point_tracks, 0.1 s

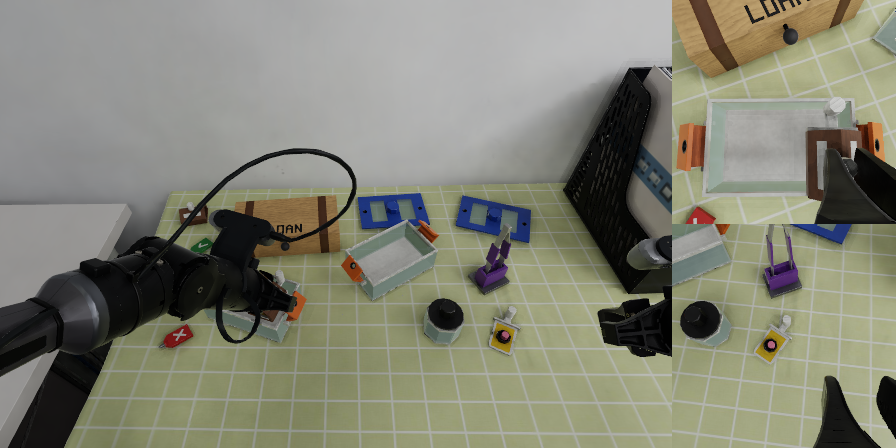R 330 108 434, -3 14 99, 100 -8 4, 29. L -106 96 550, 21 23 95, 93 25 -26, 11. Camera 567, -3 -67 -74
0: (736.9, 332.9, 0.315)
1: (603.6, 320.0, 0.433)
2: (644.7, 316.1, 0.435)
10: (222.7, 283.6, 0.436)
11: (272.8, 293.3, 0.546)
12: (253.7, 287.0, 0.554)

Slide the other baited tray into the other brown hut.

0: (736.9, 332.9, 0.315)
1: (603.2, 320.0, 0.433)
2: (645.0, 316.0, 0.435)
10: (223.2, 285.9, 0.439)
11: (269.8, 293.0, 0.550)
12: (257.6, 289.1, 0.556)
